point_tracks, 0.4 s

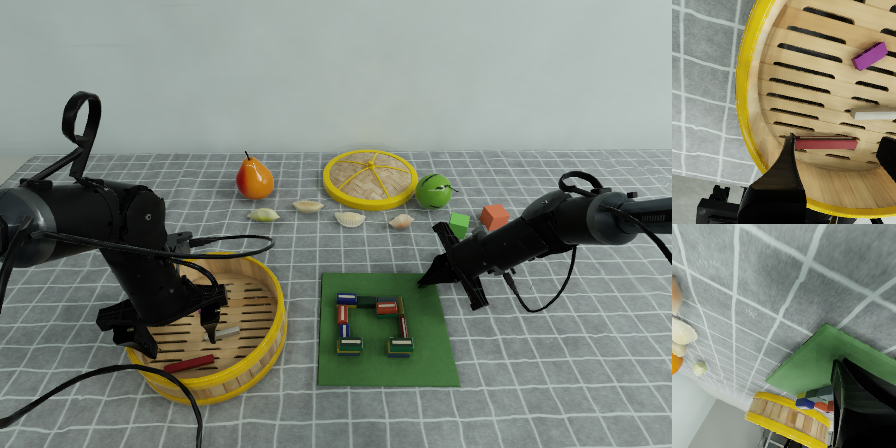R 151 99 611, -61 52 61, 31 85 -42, 0. L -208 155 489, 1 77 64, 96 -18 20, 72. Camera 507, 0 -73 -68
0: (486.8, 249.1, 0.538)
1: (423.3, 277.5, 0.615)
2: (428.2, 288.4, 0.607)
10: (152.2, 278.7, 0.412)
11: (216.7, 330.7, 0.498)
12: (145.3, 347.1, 0.479)

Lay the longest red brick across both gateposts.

10: (162.6, 284.5, 0.442)
11: (223.0, 343.9, 0.512)
12: (151.3, 360.2, 0.493)
